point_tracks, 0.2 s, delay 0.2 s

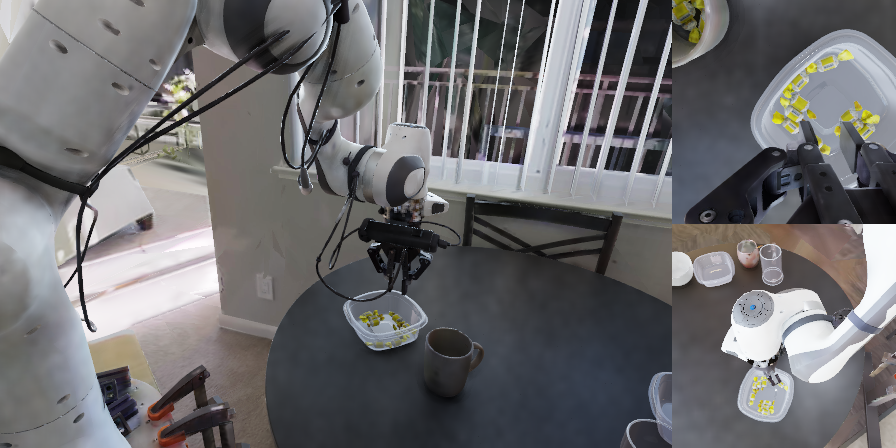R 130 133 951, 0 91 42, -92 -16 35, 24. Camera 660, 2 -91 -42
0: (401.0, 236.1, 0.901)
1: (407.5, 289.0, 0.943)
2: (387.4, 284.6, 0.959)

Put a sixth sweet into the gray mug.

0: (386.0, 228.8, 0.942)
1: (392.4, 279.7, 0.985)
2: (373.1, 276.3, 0.997)
